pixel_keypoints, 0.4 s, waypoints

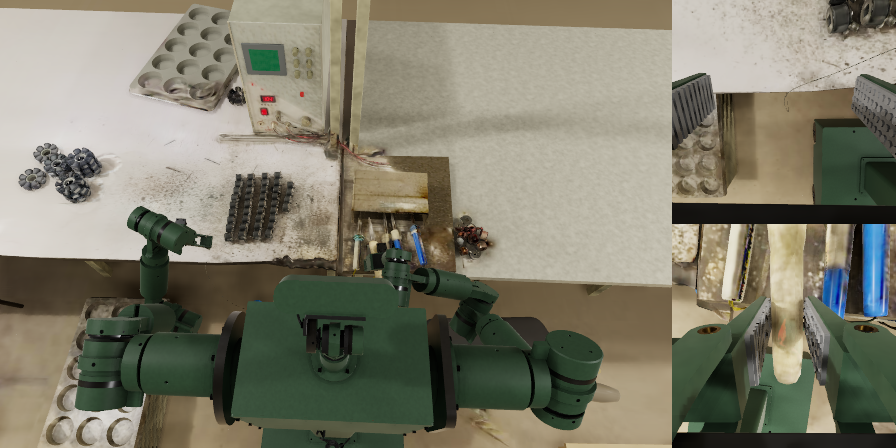R 123 123 1217, -3 16 99, 99 -9 5, 23. L -424 63 1219, 0 21 98, 100 6 -2, 85. Camera 1200, 1 -49 -87

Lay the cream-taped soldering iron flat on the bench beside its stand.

R545557501534563501544561501
